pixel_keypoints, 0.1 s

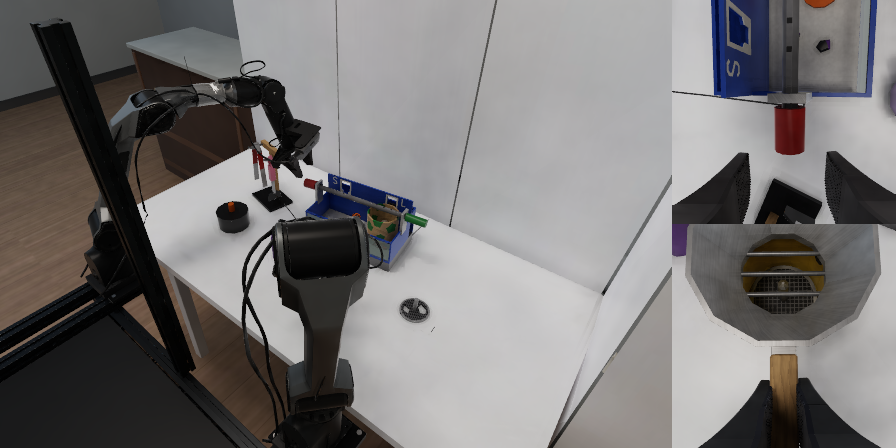R -39 127 904, 6 38 92, 99 9 -11, 15. L -84 -147 1105, 31 71 63, -50 69 -53, 45. Camera 764, 0 -78 -63

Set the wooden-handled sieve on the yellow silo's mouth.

R475564500467586502497591498 L450358500460429498475404502
